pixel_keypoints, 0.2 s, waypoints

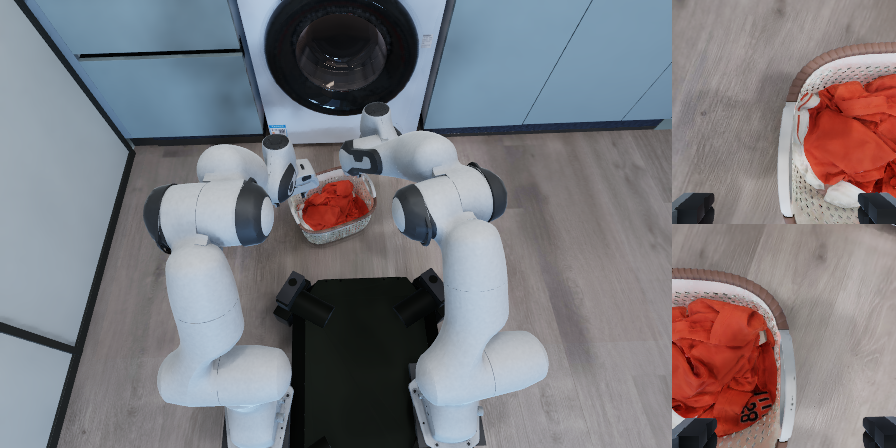R 117 -182 1330, 2 48 88, 93 -33 16, 76. L -150 -82 1287, 3 48 88, 93 -34 16, 78. Camera 1321, -2 -48 -88

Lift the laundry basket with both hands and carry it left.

R537386502519427501548412502 L449430501467455500441468502
